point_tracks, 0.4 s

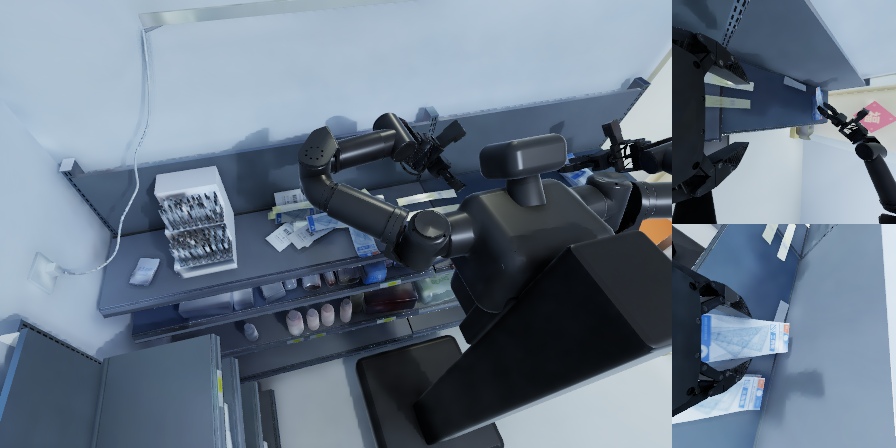R 881 -226 1323, -41 0 91, 84 -39 38, 75. L 407 -153 1143, 72 27 63, 24 76 -61, 102. Camera 1027, 0 -60 -80
0: (597.8, 160.4, 1.213)
1: (556.1, 169.7, 1.305)
2: (570.5, 161.6, 1.341)
10: (438.5, 164.6, 1.067)
11: (466.3, 191.2, 1.106)
12: (449.6, 166.4, 1.180)

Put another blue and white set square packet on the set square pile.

0: (627.3, 166.9, 1.196)
1: (586.2, 171.0, 1.306)
2: (603.9, 166.6, 1.320)
10: (438.6, 164.6, 1.067)
11: (466.4, 191.3, 1.106)
12: (449.6, 166.4, 1.180)
